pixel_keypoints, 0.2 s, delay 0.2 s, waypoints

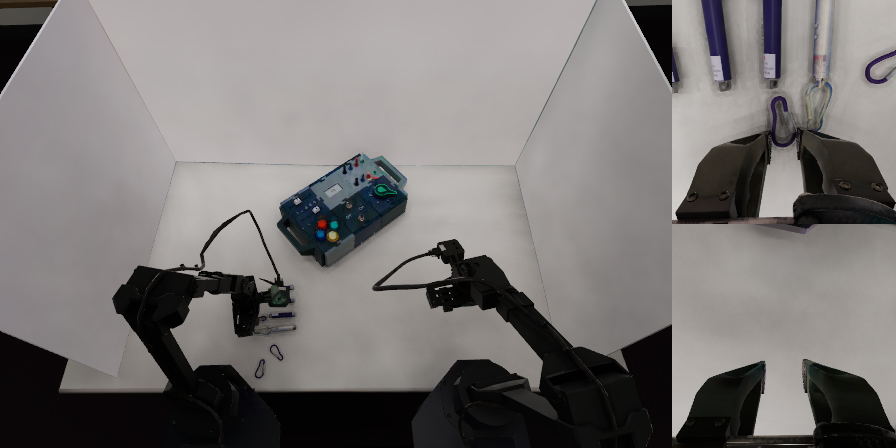R 275 188 958, 3 51 86, -98 18 -8, 30. L -221 252 1090, 3 57 82, 9 82 -57, 20. Camera 1078, -2 -51 -86

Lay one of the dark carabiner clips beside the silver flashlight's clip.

R629590500629617500606624499 L408612508417648510417630506
